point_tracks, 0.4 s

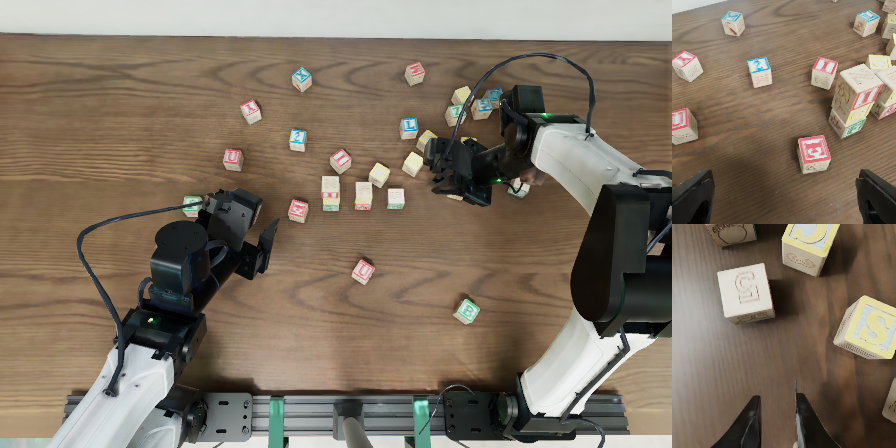R 187 -70 796, -55 19 82, 17 -93 33, 16. L -126 -13 685, 36 -59 72, 90 42 -11, 68. Camera 787, 2 -32 -95
0: (494.4, 165.6, 0.698)
1: (437.9, 194.2, 0.790)
2: (439.8, 176.4, 0.802)
10: (211.9, 266.2, 0.598)
11: (280.2, 227.5, 0.680)
12: (230.7, 204.0, 0.689)

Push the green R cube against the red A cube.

0: (476.7, 168.2, 0.726)
1: (427.4, 199.9, 0.819)
2: (426.8, 182.7, 0.830)
10: (193.0, 271.1, 0.599)
11: (270.4, 239.5, 0.676)
12: (224.8, 209.0, 0.690)
